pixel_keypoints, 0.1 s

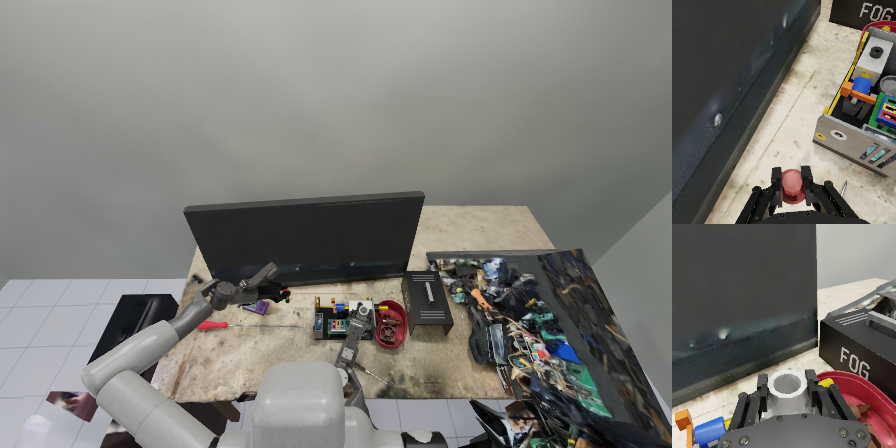R 99 309 1058, 37 -64 67, 93 27 -25, 36. L -188 252 1127, 68 9 73, 54 61 -58, 19. Camera 1149, 1 -70 -72

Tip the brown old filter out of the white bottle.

R516675500525628496530630504 L423603499452602504449595494
